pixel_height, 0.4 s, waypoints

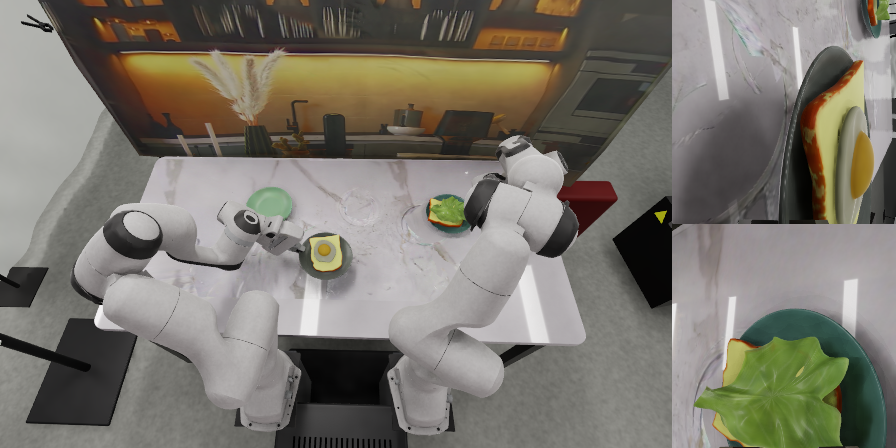R 483 1060 766, -59 80 12, 80 60 2, 22. L -148 1091 583, 80 56 -21, 54 -83 -14, 4. Camera 1183, -2 85 53, 100 2 0

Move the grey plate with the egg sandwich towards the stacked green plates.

R480198123500500500501 L281248092501504501496
